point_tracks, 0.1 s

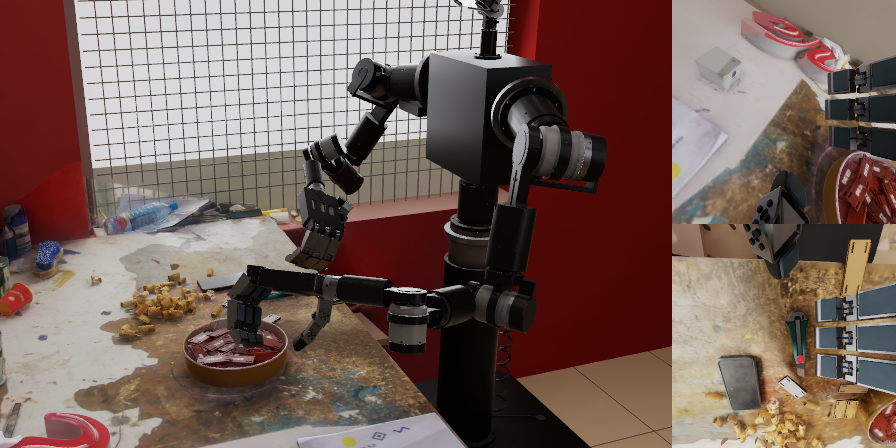R -54 90 2082, -41 71 57, 44 -40 81, 48, tips -112 -61 134, -112 -116 134, -89 -137 135, -65 -154 128. L -109 231 1518, -12 99 -4, -97 -13 -19, 58, tips -112 60 135, -120 128 137, -94 145 136, -70 163 128. Camera 887, 0 -94 -34
0: (334.0, 225.7, 2.013)
1: (309.8, 263.5, 2.054)
2: (321.6, 252.4, 2.110)
3: (-0.112, -0.061, 0.134)
4: (-0.112, -0.116, 0.134)
5: (-0.089, -0.137, 0.135)
6: (-0.065, -0.154, 0.128)
10: (287.6, 281.5, 1.523)
11: (259.8, 341.2, 1.510)
12: (299.6, 345.2, 1.525)
13: (-0.112, 0.060, 0.135)
14: (-0.120, 0.128, 0.137)
15: (-0.094, 0.145, 0.136)
16: (-0.070, 0.163, 0.128)

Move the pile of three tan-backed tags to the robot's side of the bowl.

0: (334.1, 226.3, 2.013)
1: (309.8, 264.2, 2.054)
2: (321.3, 253.1, 2.109)
3: (-0.112, -0.061, 0.133)
4: (-0.112, -0.115, 0.134)
6: (-0.064, -0.153, 0.128)
10: (287.5, 281.4, 1.523)
11: (259.9, 341.1, 1.510)
12: (299.3, 345.2, 1.525)
13: (-0.112, 0.061, 0.134)
